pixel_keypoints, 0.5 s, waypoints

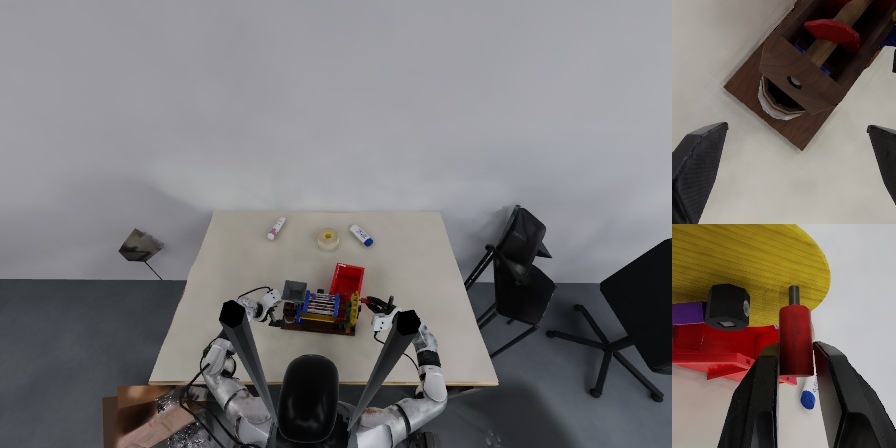R 116 267 942, -73 -33 59, 16 -93 -33, 17. L -208 333 1007, 52 39 76, 53 55 -64, 81. Camera 1061, 1 -65 -76

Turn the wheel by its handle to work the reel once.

R561640533531617528532609534 L420627500451653496438617503
